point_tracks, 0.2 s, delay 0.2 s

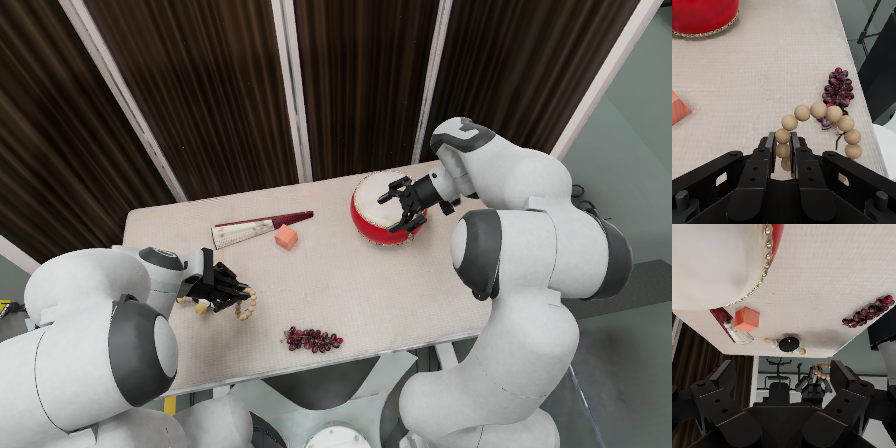R 131 -23 1086, -79 46 41, 21 82 -53, 85. L -237 173 1044, 70 29 65, 17 82 -55, 13. Camera 1106, -2 -55 -83
0: (424.9, 193.1, 1.036)
1: (380.0, 199.7, 1.113)
2: (390.8, 231.9, 1.058)
10: (199.8, 282.5, 0.965)
11: (243.2, 297.7, 1.035)
12: (242.6, 286.1, 1.053)

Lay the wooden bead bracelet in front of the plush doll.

0: (435.8, 178.4, 1.056)
1: (395.0, 189.2, 1.147)
2: (406.9, 219.6, 1.092)
10: (193.5, 292.7, 0.966)
11: (229.8, 309.2, 1.052)
12: (229.6, 302.0, 1.063)
